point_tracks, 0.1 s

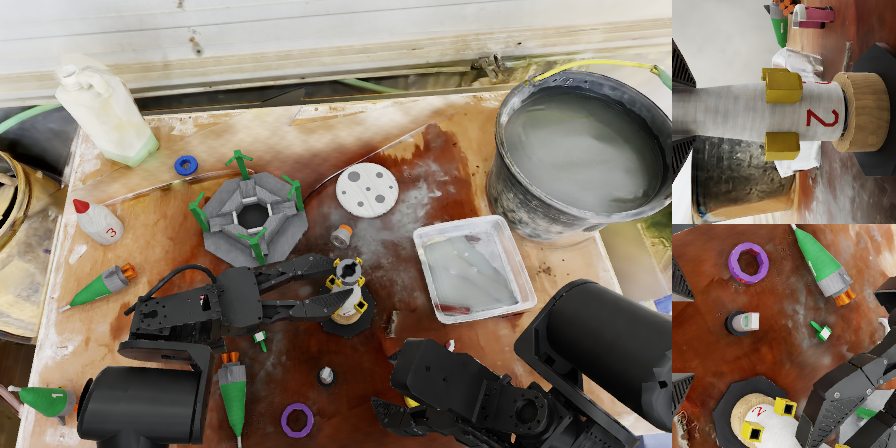R 73 210 581, -45 19 87, 43 -81 40, 51. L 6 83 631, 93 -15 32, -28 -87 41, 34. Camera 761, 0 -44 -90
0: (453.0, 397.2, 0.476)
1: (380.6, 409.4, 0.567)
2: (400.7, 358.1, 0.595)
10: (257.0, 299.1, 0.593)
11: (334.7, 264.9, 0.642)
12: (345.4, 299.2, 0.620)

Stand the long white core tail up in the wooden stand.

0: (453.1, 397.2, 0.476)
1: (380.5, 409.6, 0.567)
2: (400.8, 357.9, 0.595)
10: (257.4, 299.7, 0.595)
11: (338.0, 276.0, 0.638)
12: (342.0, 288.8, 0.630)
